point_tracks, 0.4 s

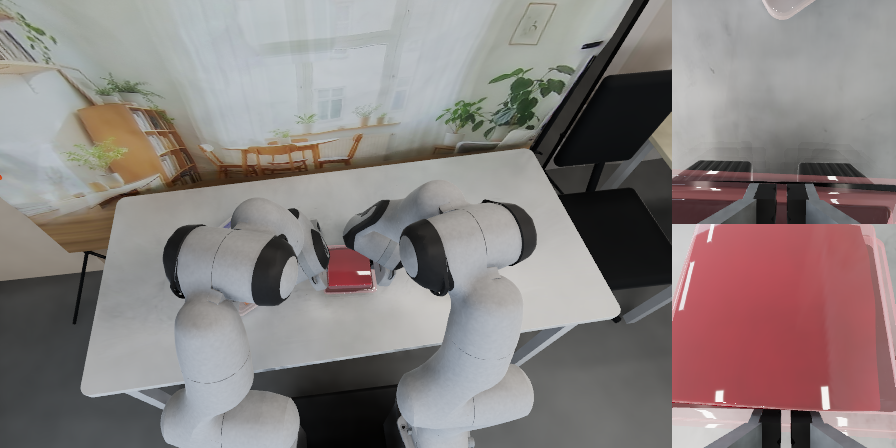R 115 121 1250, -28 56 78, -9 -83 56, 5. L -37 129 1248, 31 51 80, -10 -82 56, 6. Camera 1182, -2 -55 -83
0: (388.0, 242.9, 1.157)
1: (373.7, 266.6, 1.243)
2: (372.5, 259.5, 1.257)
10: (310.0, 247.7, 1.152)
11: (323.7, 262.0, 1.255)
12: (324.4, 269.4, 1.241)

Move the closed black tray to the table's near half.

0: (387.0, 243.5, 1.160)
1: (372.8, 267.2, 1.246)
2: (371.5, 259.4, 1.261)
10: (310.8, 249.7, 1.153)
11: (325.0, 263.4, 1.256)
12: (325.6, 271.1, 1.242)
